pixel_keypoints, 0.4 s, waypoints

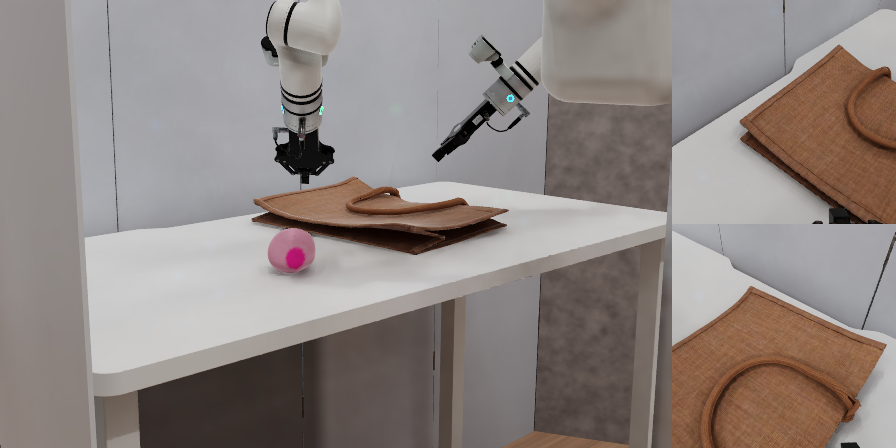R 185 -124 1710, -70 68 23, 9 -25 97, 0. L -48 -73 1472, 0 56 83, 100 3 -2, 0. Camera 322, 0 -98 -19

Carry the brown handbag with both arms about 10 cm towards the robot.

R649331499605407495604405495 L471356505483436501470435502
